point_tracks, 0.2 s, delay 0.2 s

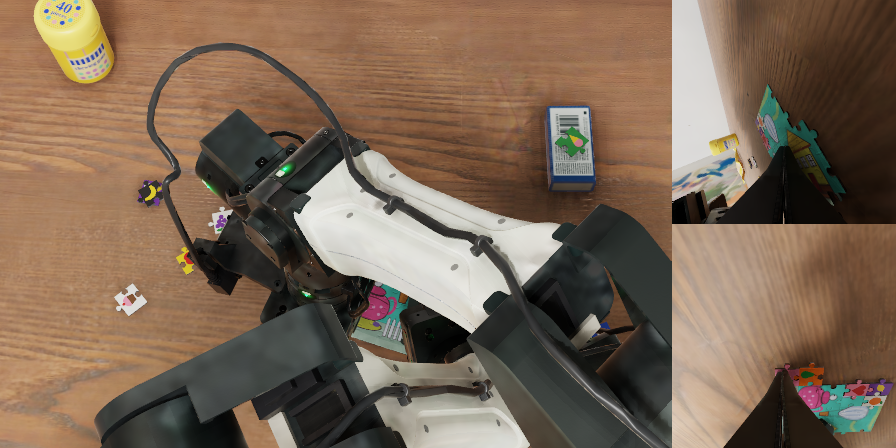R -8 76 878, 2 40 92, 39 -85 36, 0. L 74 67 881, -25 -47 85, 20 83 52, 0. Camera 850, -5 -40 -92
0: (322.2, 262.5, 0.768)
1: (322.3, 324.7, 0.875)
2: (331.7, 303.7, 0.882)
10: (475.1, 389.6, 0.780)
11: (425.3, 312.8, 0.886)
12: (421.6, 294.1, 0.876)

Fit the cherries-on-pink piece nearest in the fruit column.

0: (325.7, 256.8, 0.752)
1: (323.9, 317.7, 0.860)
2: (333.4, 296.4, 0.867)
10: (465.8, 402.7, 0.792)
11: (419.0, 338.7, 0.904)
12: (415.3, 319.1, 0.895)
